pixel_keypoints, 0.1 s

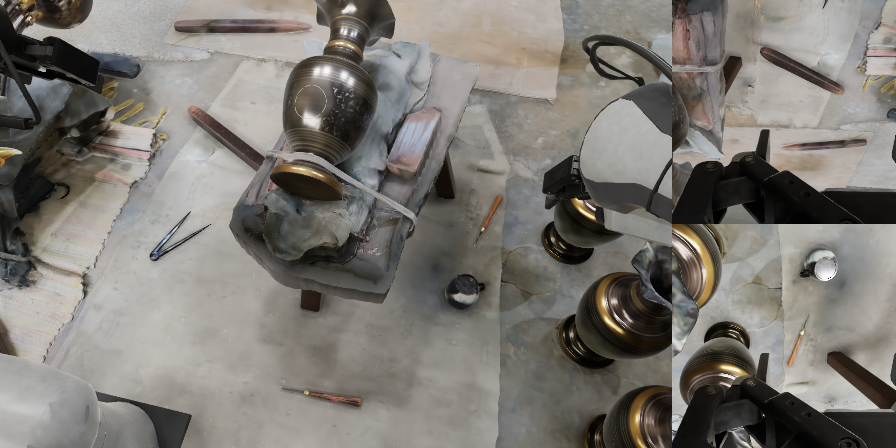R 331 -16 639, -7 34 94, -96 -27 3, 88. L -316 -166 550, 13 6 99, -98 -16 13, 88. Camera 899, 0 -52 -86

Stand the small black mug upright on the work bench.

R766421585754502562681468568
